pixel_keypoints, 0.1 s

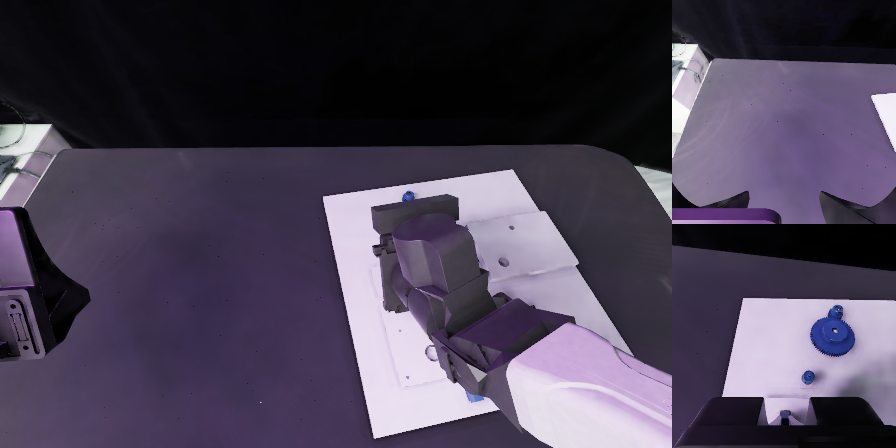R 85 82 499, -16 -26 95, 98 -17 12, 6. L -261 69 282, -9 -24 97, 100 -6 8, 73. Camera 491, 1 -55 -84

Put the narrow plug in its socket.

R589644498549581499562578498 L086788500258613501142625499
